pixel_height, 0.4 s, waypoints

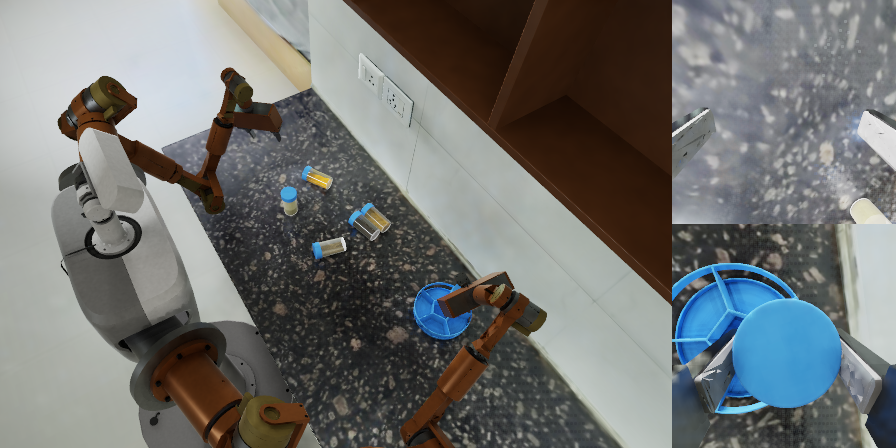R 326 1073 486, 0 90 43, 91 -18 38, 47. L -224 1087 1048, 21 96 15, 94 -16 -31, 84. Camera 1185, 0 84 55, 100 0 0

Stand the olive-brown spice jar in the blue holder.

R464293110496500509455 L266136098
